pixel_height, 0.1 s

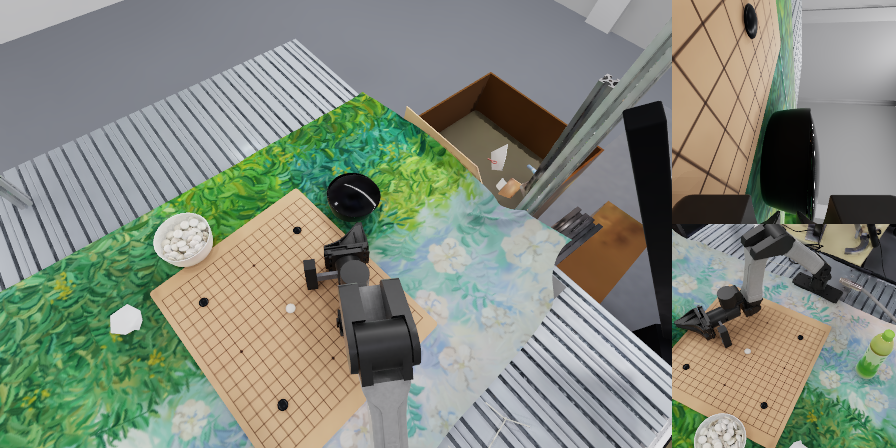R 59 770 419, -14 14 98, -3 -99 14, 13. Camera 805, 0 87 49, 100 0 0

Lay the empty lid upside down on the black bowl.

R362227073506500502507
